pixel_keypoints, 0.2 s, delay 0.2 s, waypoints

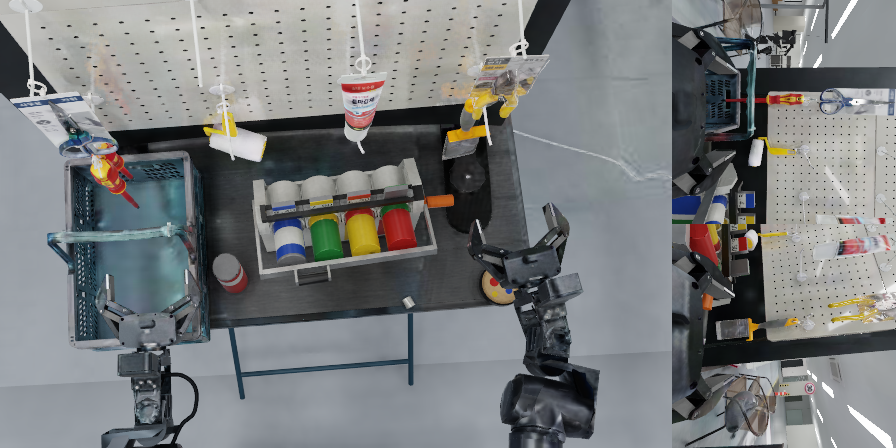R 255 -30 1401, -25 -95 17, 96 -22 15, 107. L -274 57 1381, -6 -99 13, 100 -6 2, 107. Camera 1603, 0 -22 -97

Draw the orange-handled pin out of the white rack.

R688592498643481501689471505 L329697496358572498300574494
